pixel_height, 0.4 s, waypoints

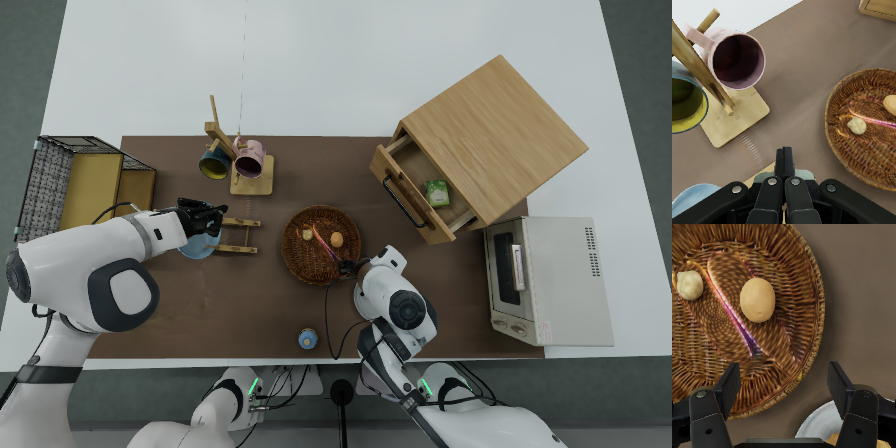R 64 754 10, -20 94 28, 98 18 8, 71. L -293 592 136, 35 82 45, 80 -1 -60, 0. Camera 868, 1 99 16, 100 -1 0

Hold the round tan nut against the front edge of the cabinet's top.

R352257109501498501501 L222209276501501499499
